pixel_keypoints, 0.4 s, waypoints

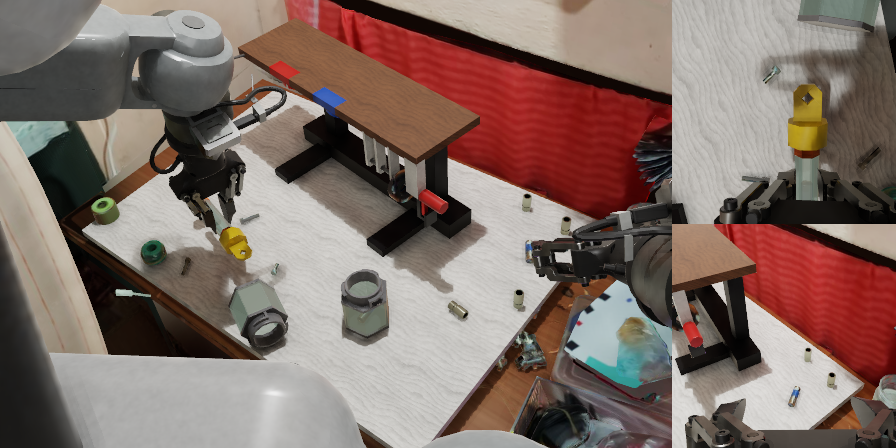R 247 13 742, -7 -13 99, 98 -21 4, 89. L -154 1 965, 2 59 81, -83 46 -31, 20. Camera 736, -12 -70 -70

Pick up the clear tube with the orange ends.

R793547504687532503788500503 L369417501375512502394497499
